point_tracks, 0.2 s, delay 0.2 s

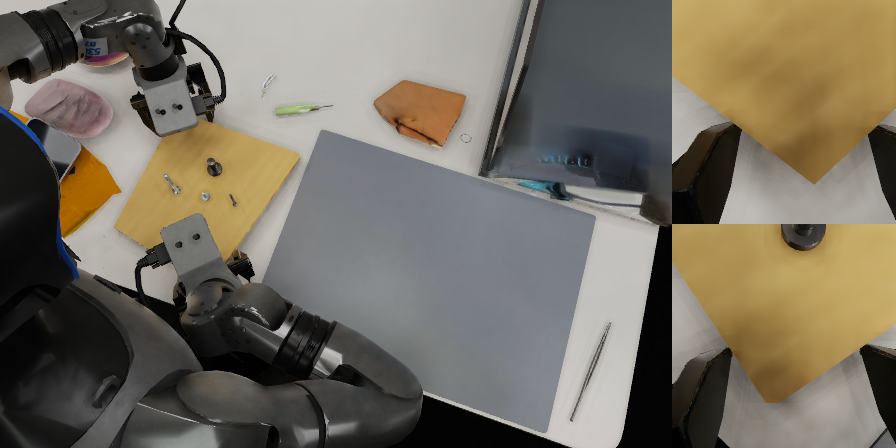R -156 56 740, -23 -25 94, 90 -41 11, 62. L -205 -135 798, 9 52 85, -95 31 -9, 61. Camera 749, 0 -29 -96
0: (216.4, 305.2, 0.628)
1: (181.7, 282.7, 0.736)
2: (242.4, 255.0, 0.745)
10: (154.2, 56.4, 0.696)
11: (155.9, 132.9, 0.794)
12: (214.1, 115.4, 0.802)

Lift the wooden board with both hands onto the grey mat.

0: (221.9, 299.4, 0.620)
1: (187.2, 270.3, 0.726)
2: (245.0, 245.0, 0.734)
10: (164.1, 63.7, 0.691)
11: (166.1, 141.0, 0.788)
12: (222.0, 125.8, 0.794)
